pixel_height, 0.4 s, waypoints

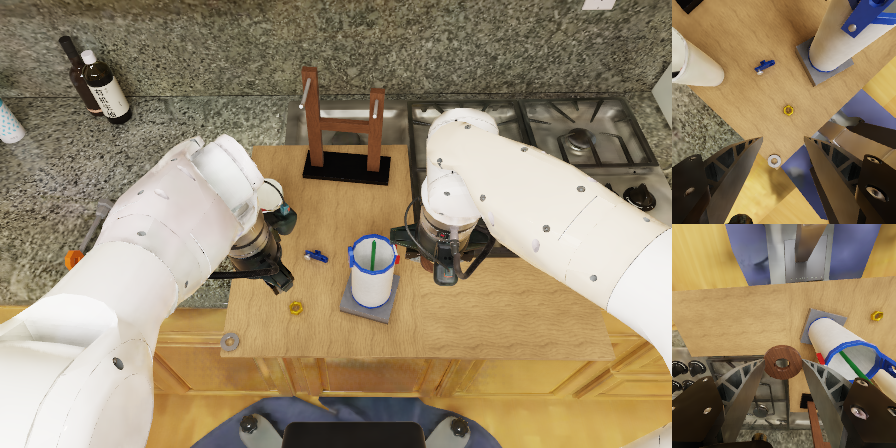R 141 663 391, 5 98 17, -100 4 8, 45. L -131 708 376, 10 99 8, 69 -1 -72, 49. Camera 877, -2 82 57, 100 3 0

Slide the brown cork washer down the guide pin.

R400225264500496501495 L270279169500500500501
